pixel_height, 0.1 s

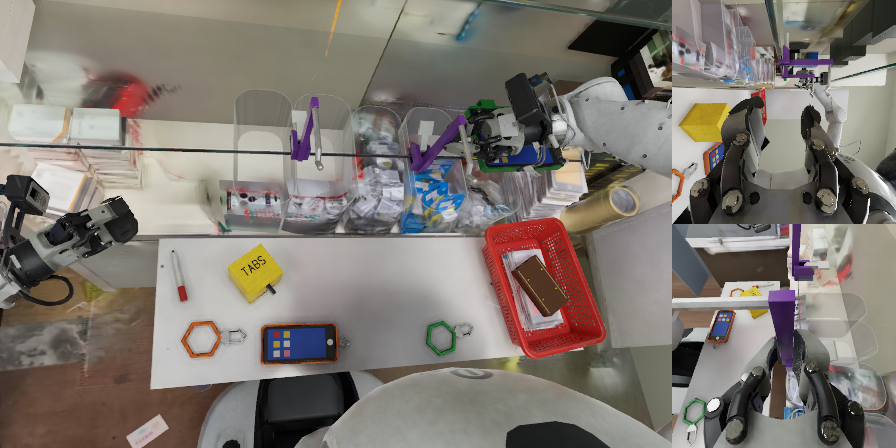R 310 531 371, -93 35 -11, -11 3 99, 16. L -184 613 231, 78 0 63, 0 -100 0, 36. Camera 855, 20 91 36, 98 -22 0

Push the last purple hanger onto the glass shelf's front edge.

R446138324500500500484 L123212242500500500501
